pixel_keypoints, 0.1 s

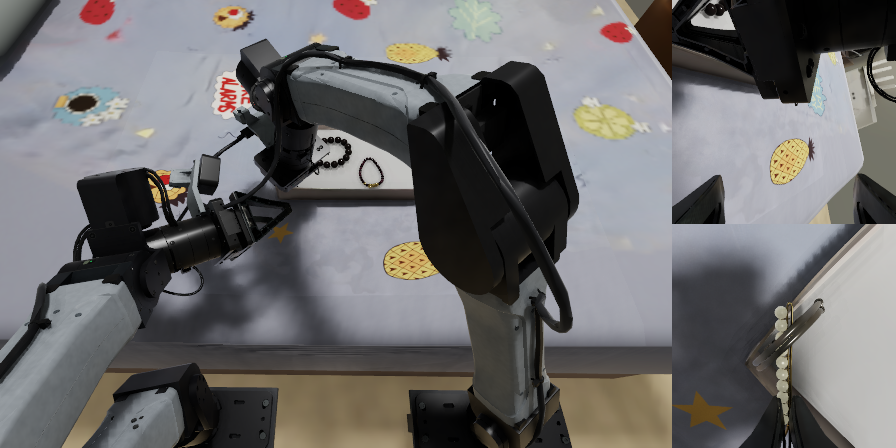R -80 -78 605, -17 32 93, 70 -63 35, 6. L -90 -9 493, 78 -28 56, 49 -29 -82, 64. Camera 564, 0 -50 -87

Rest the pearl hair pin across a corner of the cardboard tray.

R460380507451441507459431504 L351530500449475496428504503
